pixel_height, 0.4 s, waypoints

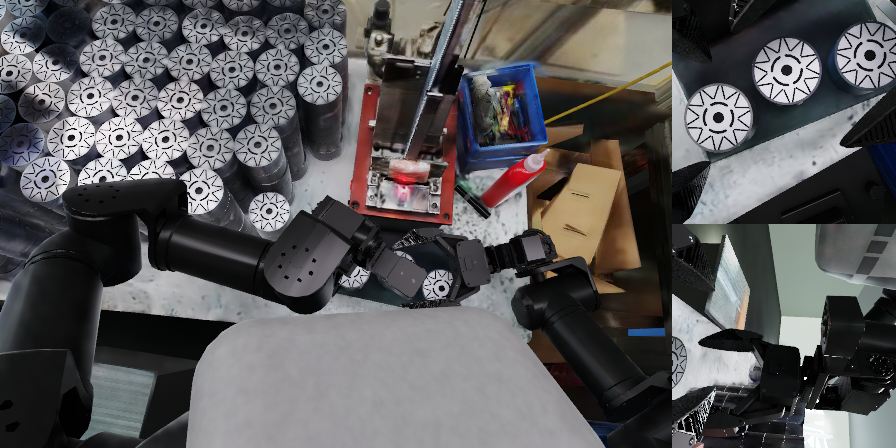R 96 717 103, -98 -3 -17, -17 -6 98, 92. L 31 791 137, 9 100 -4, -58 2 -82, 92. Camera 849, 0 96 27, 100 0 0

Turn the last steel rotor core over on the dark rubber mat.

R391278130500500500501 L350265078499500502501
